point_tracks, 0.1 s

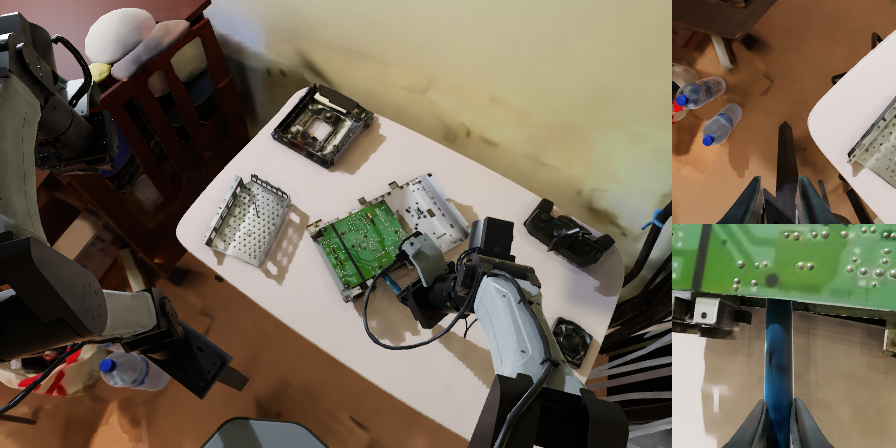R 118 120 760, -49 15 86, 75 -43 50, 13. L -356 -92 683, -5 25 97, 97 -23 10, 18. Camera 789, 0 -43 -90
0: (456.9, 293.9, 0.657)
1: (399.2, 300.0, 0.752)
2: (412.1, 290.1, 0.769)
10: (58.7, 127.0, 0.567)
11: (115.1, 160.8, 0.685)
12: (89.3, 166.2, 0.681)

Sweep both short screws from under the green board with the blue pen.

0: (454.0, 292.5, 0.658)
1: (399.5, 295.8, 0.757)
2: (407.7, 290.1, 0.767)
10: (58.9, 127.1, 0.567)
11: (115.2, 160.9, 0.685)
12: (89.4, 166.3, 0.681)
